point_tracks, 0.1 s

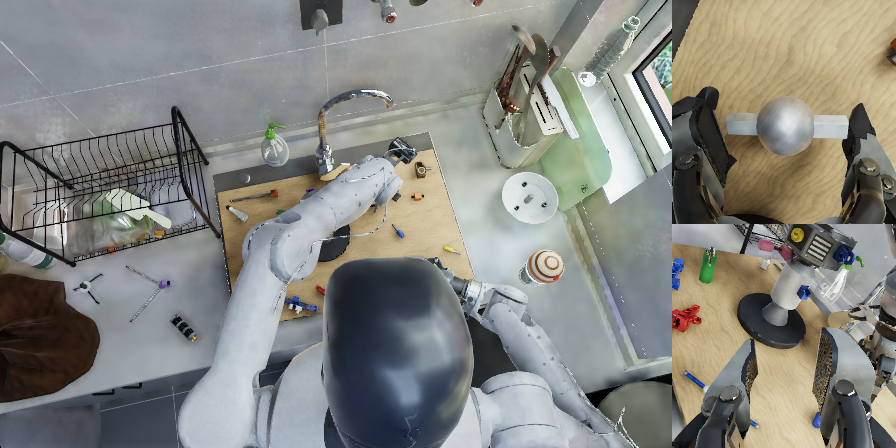R 156 101 1098, -91 -38 15, 35 -92 -16, 40. L 134 -103 1291, 18 -3 98, 76 64 -12, 79. Camera 1243, -1 -32 -95
0: (452.1, 288.0, 1.080)
1: (398.2, 279.2, 1.103)
2: (408.0, 255.7, 1.093)
10: (381.1, 184.2, 1.173)
11: (398.9, 198.0, 1.285)
12: (371.2, 175.1, 1.297)

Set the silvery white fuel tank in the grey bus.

0: (452.2, 287.9, 1.080)
1: (398.4, 279.1, 1.103)
2: (408.1, 255.7, 1.093)
10: (382.0, 180.2, 1.154)
11: (394.2, 189.4, 1.269)
12: (377.8, 176.0, 1.276)
